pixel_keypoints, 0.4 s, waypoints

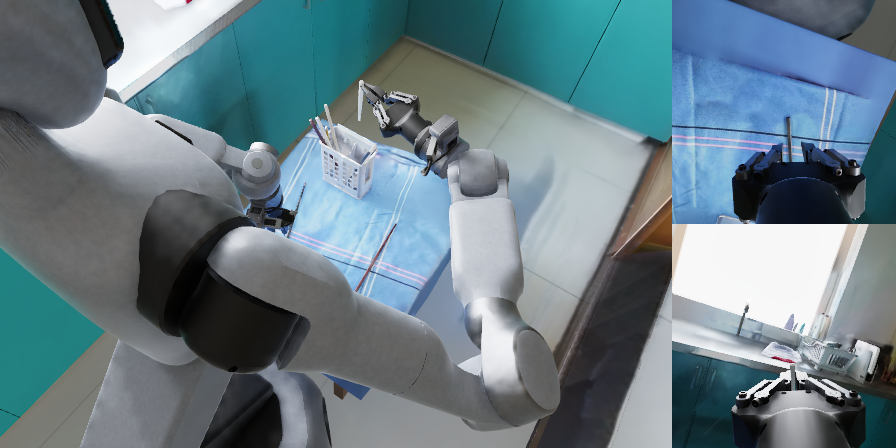R 55 -266 962, -62 -66 43, 74 -67 4, 6. L -141 19 1236, 4 40 92, -97 -20 12, 25. Camera 1136, 0 -55 -84

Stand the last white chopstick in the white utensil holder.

R570354637529326644535319649 L439495529436521526456526526
